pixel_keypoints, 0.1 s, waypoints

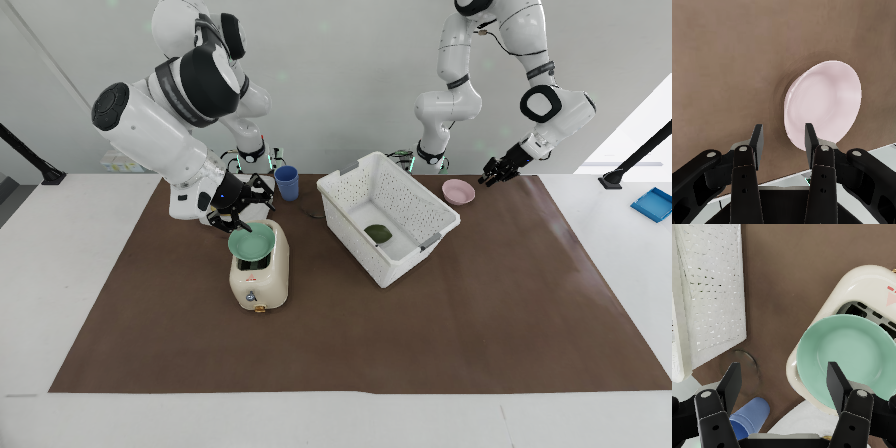R -179 -14 643, 36 42 83, -75 66 -1, 71. L 547 -154 990, -46 54 70, -89 -22 -41, 41. Camera 790, 1 -59 -81

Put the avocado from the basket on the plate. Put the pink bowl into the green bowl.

R422435535464457544432501520 L678403500644434502653440497
